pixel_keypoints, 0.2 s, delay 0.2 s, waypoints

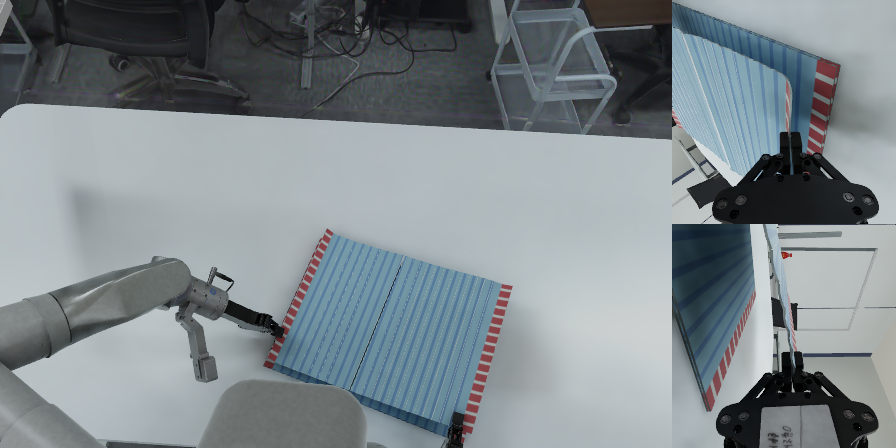R 214 345 1072, 31 -83 46, 1 -48 -88, 2. L -113 208 1172, 72 44 54, -64 13 76, 2. Camera 1176, 1 -48 -88

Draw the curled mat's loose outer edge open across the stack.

R605880500620795497621792502 L392632507439664507443665511
